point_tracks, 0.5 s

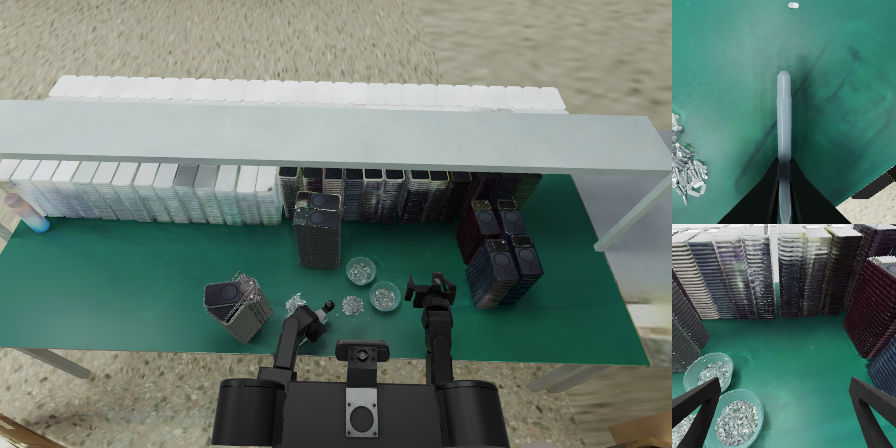R 283 175 1207, 2 -56 83, 100 4 0, 99. L -79 377 1357, 8 49 87, 69 60 -41, 7. Camera 1356, 1 -57 -82
0: (434.0, 308.4, 1.107)
1: (407.7, 279.2, 1.207)
2: (445.9, 280.8, 1.207)
10: (308.4, 322.4, 1.253)
11: (316.0, 334.4, 1.351)
12: (310.8, 328.8, 1.362)

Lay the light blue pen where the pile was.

10: (307.5, 323.5, 1.262)
11: (313.7, 335.5, 1.361)
12: (309.9, 331.4, 1.369)
